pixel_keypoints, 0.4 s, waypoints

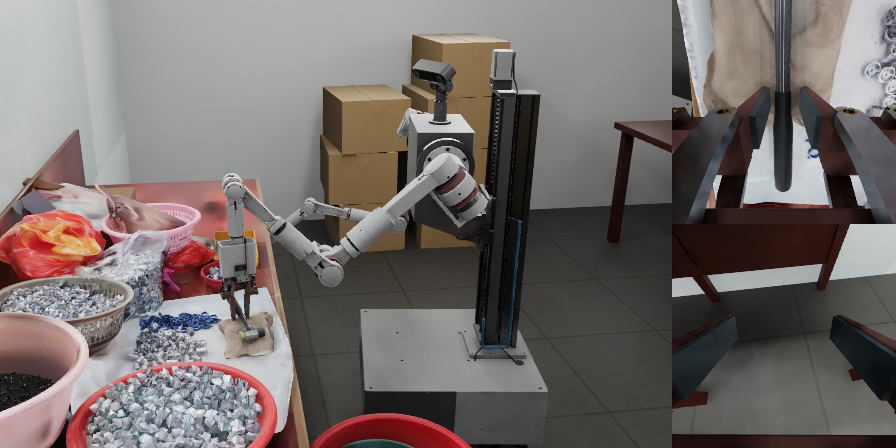R -349 129 2780, -77 59 22, 1 -34 94, 77. L -240 222 1794, 0 94 34, -93 12 -35, 27. Base. Head 32 38. Camera 880, 0 -94 -34

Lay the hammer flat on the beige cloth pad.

R434522500409557500412542500 L403544491395613491416608492 B500500500 E499500
